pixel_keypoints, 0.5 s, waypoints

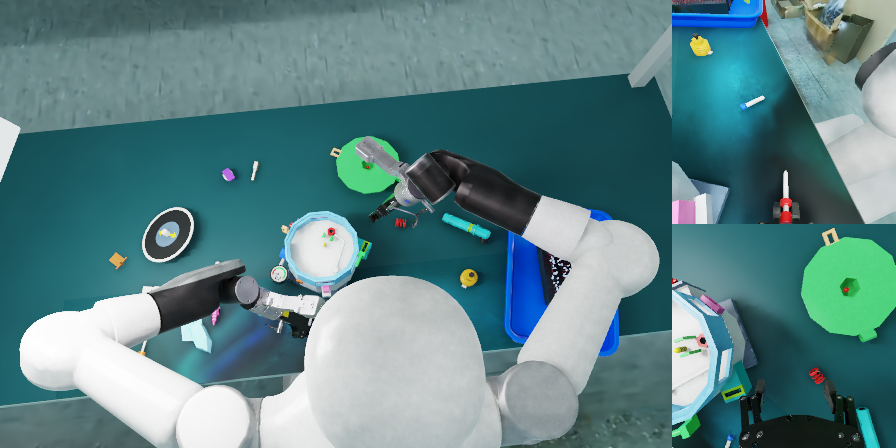R 116 -43 1195, -24 16 96, 71 -64 28, 69. L -42 245 1214, 66 42 61, -22 90 -38, 12. Camera 1260, -1 -36 -93

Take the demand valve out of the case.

L447630507482660508483648504
